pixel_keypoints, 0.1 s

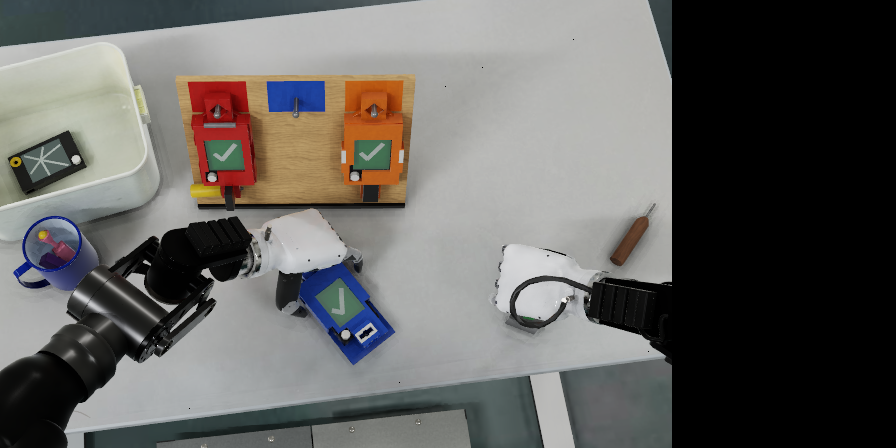R 244 99 1101, 13 50 86, -97 -13 22, 36, tips -65 118 176, -73 174 192, -67 123 143, -86 121 132, -107 126 124. L -10 86 1140, 33 69 65, 78 -58 22, 83, tips 28 92 189, 28 204 194, 40 128 150, 61 130 141, 81 136 135. Camera 1117, 0 -35 -94

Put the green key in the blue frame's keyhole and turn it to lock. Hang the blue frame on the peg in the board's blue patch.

R701556504715627504674618503t500500500i500500500 L460508503526566503460640502t500501500i500500500r500500500
